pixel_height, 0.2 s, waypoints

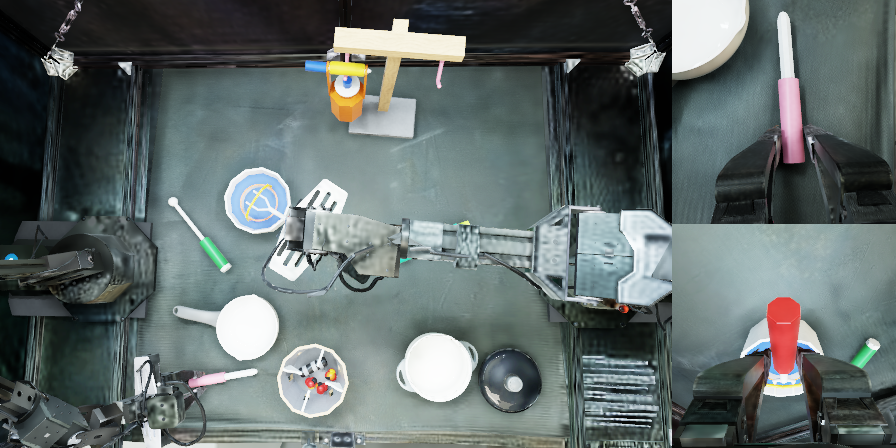R -81 707 76, -19 98 12, -54 0 -84, 18. L -279 826 -205, 59 80 10, 17 0 -98, 17. Camera 843, -3 99 11, 100 3 0

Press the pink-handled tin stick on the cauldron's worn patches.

R298225141500501500482 L199382017500500500483
